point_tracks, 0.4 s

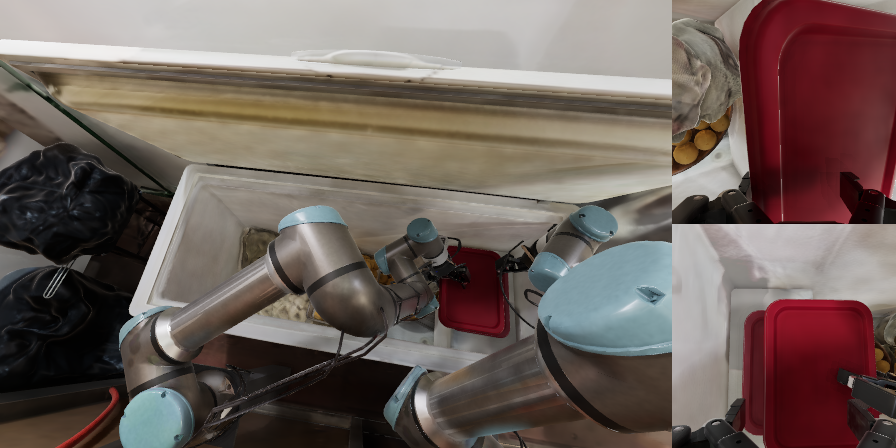R 509 149 860, 0 49 87, -99 -15 8, 88. L 393 208 1022, 51 63 59, 79 -7 -61, 76. Camera 1456, -7 -37 -92
0: (539.1, 260.1, 0.756)
1: (534.0, 279.5, 0.856)
2: (495.0, 273.3, 0.864)
10: (441.0, 265.9, 0.952)
11: (466.9, 286.1, 0.992)
12: (437.8, 284.7, 1.051)

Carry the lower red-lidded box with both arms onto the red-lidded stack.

0: (549.4, 258.0, 0.722)
1: (544.0, 277.2, 0.822)
2: (502.9, 271.0, 0.834)
10: (446.5, 266.3, 0.947)
11: (472.1, 286.6, 0.988)
12: (442.6, 285.1, 1.046)
